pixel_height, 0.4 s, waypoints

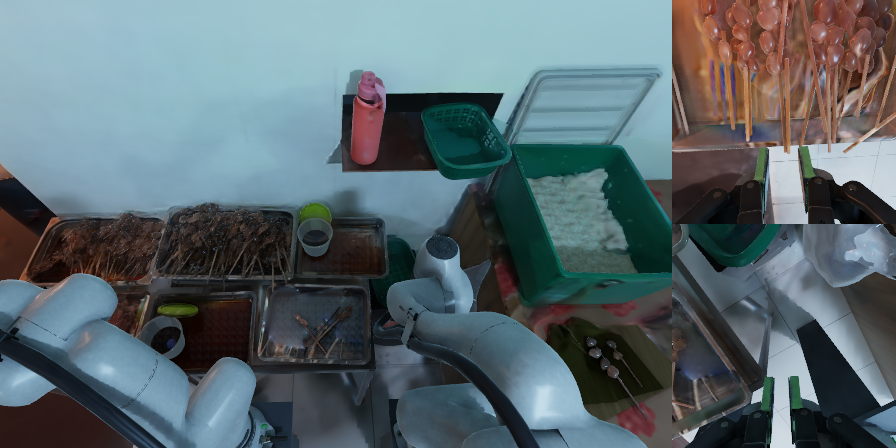R 239 1026 404, 3 100 1, 89 -2 -46, 16. L -855 1116 325, 1 100 -4, 100 -1 2, 28. Camera 1277, 0 83 56, 100 0 0

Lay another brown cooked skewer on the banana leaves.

R361311159499523503499 L056340160500500500499
